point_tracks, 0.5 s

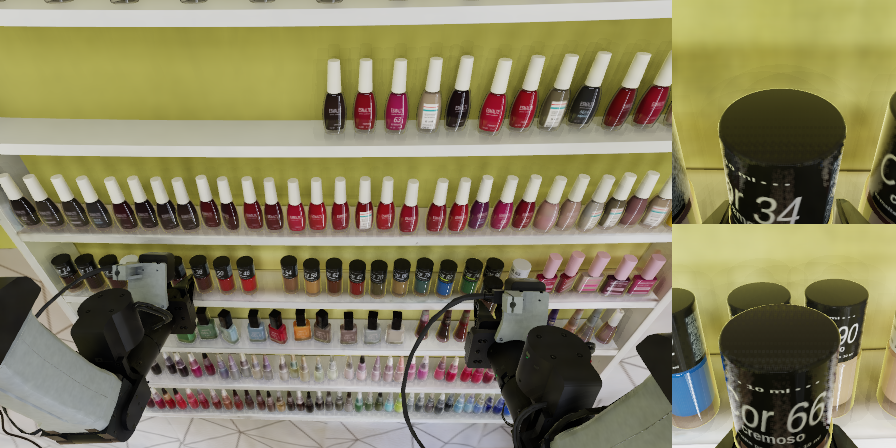R 229 124 574, 3 -49 87, 100 0 -3, 28. L -263 96 641, 3 -49 87, 100 1 -3, 33. Camera 505, -1 -77 -63
0: (518.9, 372.5, 0.470)
1: (472.0, 306.1, 0.575)
2: (503.9, 306.4, 0.573)
10: (146.0, 334.2, 0.536)
11: (194.7, 281.5, 0.640)
12: (163.6, 281.1, 0.642)

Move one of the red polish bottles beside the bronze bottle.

0: (518.7, 372.5, 0.470)
1: (475.3, 306.2, 0.575)
2: (500.5, 306.4, 0.574)
10: (137.9, 365.4, 0.489)
11: (191.3, 303.0, 0.593)
12: (158.5, 302.7, 0.594)
